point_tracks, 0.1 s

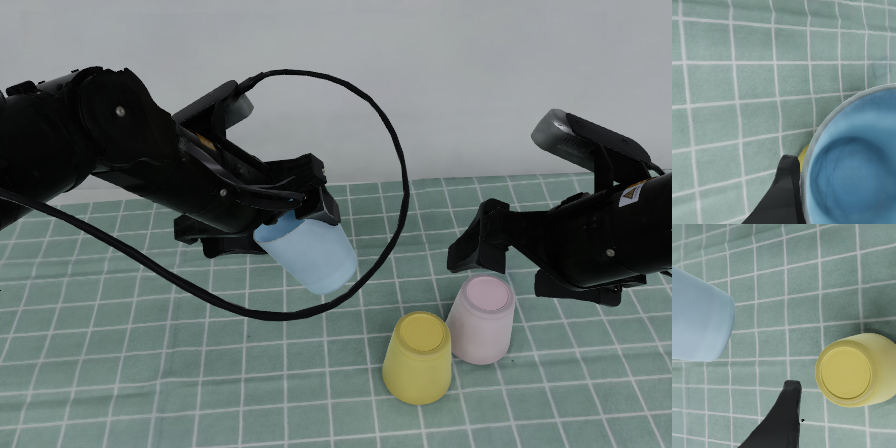R 145 38 481, -42 29 86, 90 28 34, 86. L -39 0 517, 51 29 81, 84 -35 -41, 73. Camera 575, -3 -68 -74
0: (627.5, 229.7, 0.377)
1: (454.9, 252.5, 0.462)
2: (553.4, 283.4, 0.499)
10: (201.8, 178.2, 0.420)
11: (336.8, 205.5, 0.498)
12: (254.4, 241.3, 0.536)

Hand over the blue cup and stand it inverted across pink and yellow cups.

0: (646.8, 210.3, 0.355)
1: (453.8, 222.3, 0.432)
2: (545.3, 283.8, 0.470)
10: (191.6, 180.7, 0.403)
11: (336.9, 197.7, 0.476)
12: (266.8, 251.8, 0.510)
